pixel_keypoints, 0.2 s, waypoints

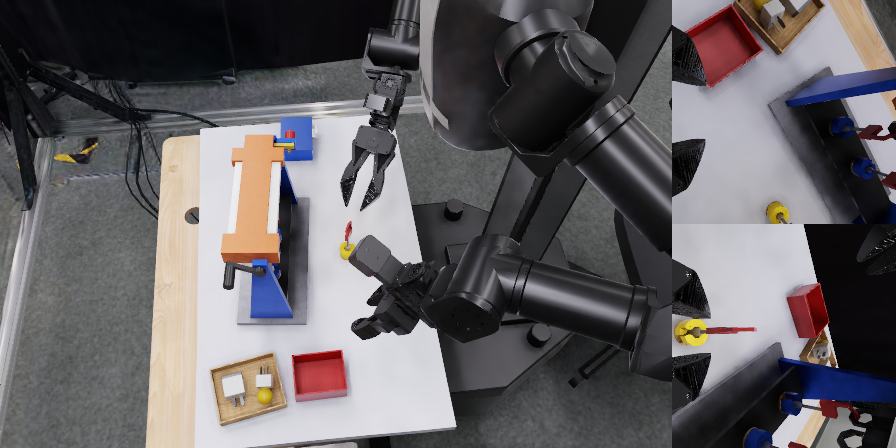R 41 -42 1299, -32 95 0, -93 -31 21, 29. L 50 161 1096, -41 23 88, 53 -72 44, 44. Camera 1192, 0 -53 -85

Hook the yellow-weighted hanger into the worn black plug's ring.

R537400501530484499510476497 L563627483536618485517666480
